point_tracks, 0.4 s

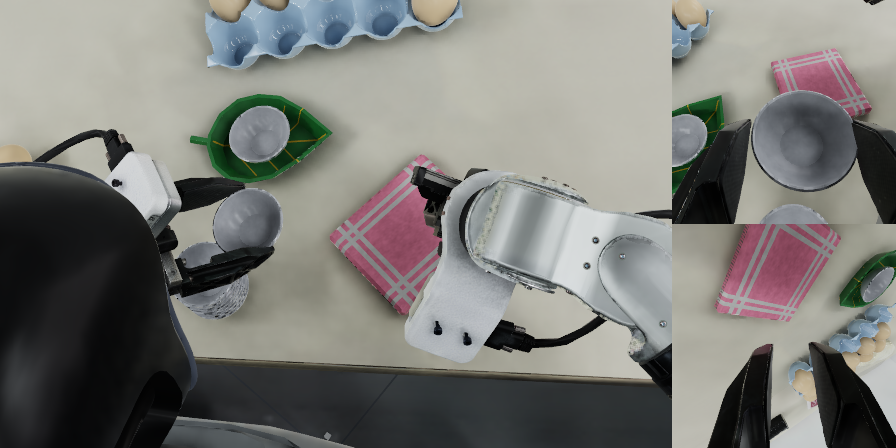R 84 -9 678, -15 -7 99, -92 -35 -17, 20. L -68 -2 713, 88 -25 40, 42 80 -42, 56. Camera 727, -24 -38 -89
0: (509.4, 223.8, 0.559)
1: (479.0, 221.4, 0.681)
2: (428.1, 201.4, 0.674)
10: (88.2, 264.0, 0.665)
11: (265.2, 262.7, 0.697)
12: (226.7, 181.8, 0.729)

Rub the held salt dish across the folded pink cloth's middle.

0: (509.3, 226.5, 0.559)
1: (477.0, 224.2, 0.681)
2: (426.7, 204.6, 0.674)
10: (224.9, 209.7, 0.672)
11: (391.5, 238.0, 0.699)
12: (370.2, 163.9, 0.728)
